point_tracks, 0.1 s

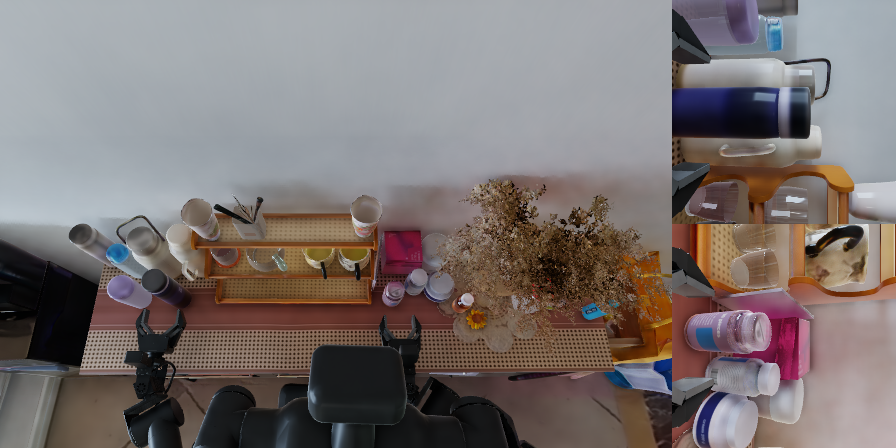R 183 274 1200, 1 -78 63, 100 0 -1, 75. L -495 245 1185, 2 -92 39, 100 1 -1, 90. Camera 1302, -1 -40 -92
0: (402.7, 358.8, 1.125)
1: (382.5, 318.1, 1.201)
2: (415.3, 318.2, 1.199)
10: (156.0, 352.6, 1.139)
11: (182.9, 309.4, 1.185)
12: (144.9, 308.8, 1.186)

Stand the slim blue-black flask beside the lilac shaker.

0: (402.7, 358.8, 1.125)
1: (382.4, 318.2, 1.201)
2: (415.3, 318.3, 1.200)
10: (153.8, 356.9, 1.127)
11: (181.7, 313.5, 1.177)
12: (143.4, 312.8, 1.179)
